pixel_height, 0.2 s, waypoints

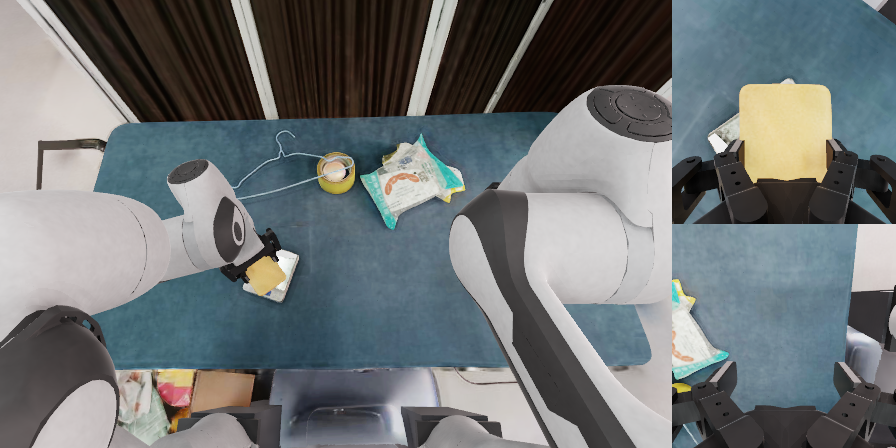R 222 557 201, -1 100 2, 0 2 -100, 85. L -201 804 245, 16 96 -21, -79 0 -61, 63. Camera 878, -3 91 41, 100 3 0

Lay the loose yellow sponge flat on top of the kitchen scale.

L263267072500500500460
